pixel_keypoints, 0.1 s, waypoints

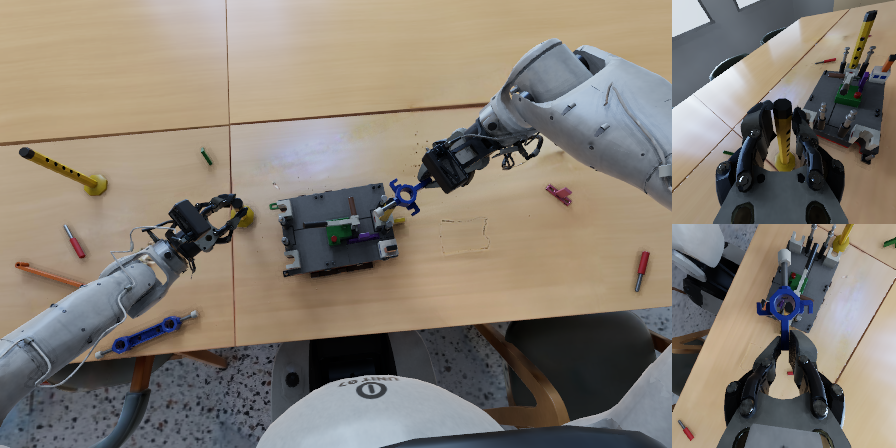R 171 -79 654, -54 48 69, -54 -83 15, 10. L -205 -40 726, 71 -64 29, 65 76 7, 24. Camera 909, 0 -21 -98

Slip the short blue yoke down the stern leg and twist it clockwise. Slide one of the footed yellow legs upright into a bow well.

R623382547580449544574437542 L363533501408473491401464497
